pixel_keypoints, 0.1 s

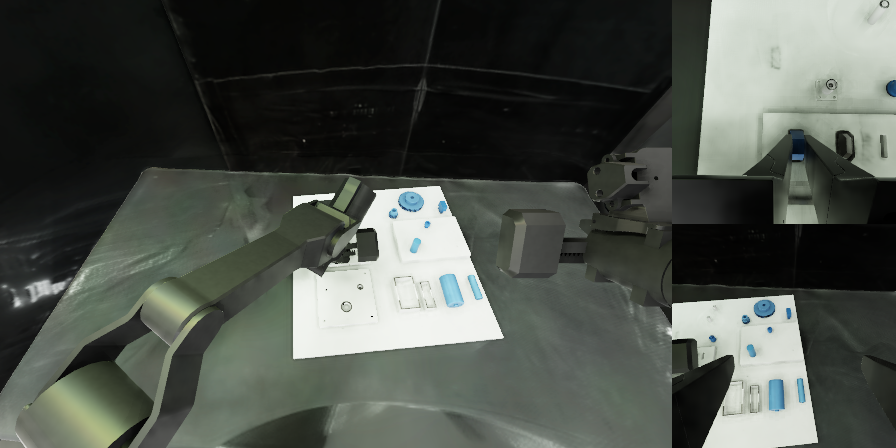R 251 3 332, 1 -23 97, 100 0 -1, 86. L -18 57 598, -3 15 99, 100 -8 5, 6. Camera 551, -1 -59 -81

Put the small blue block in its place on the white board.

R826560500665504500760504500 L491535501499540501482542501
